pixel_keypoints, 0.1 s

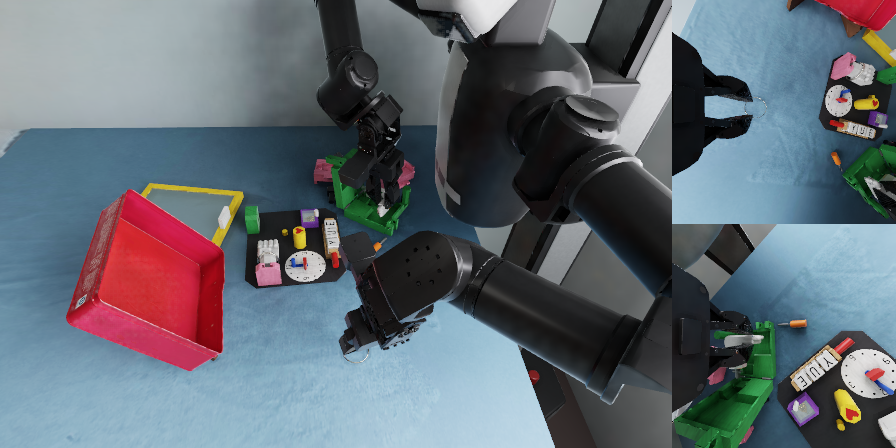R 114 -50 1011, 10 61 78, -82 -39 42, 18. L 43 220 762, -12 47 87, 93 -24 26, 24. Camera 724, 0 -73 -68

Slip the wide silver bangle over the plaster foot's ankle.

R545414496549470500542465493 L537654500
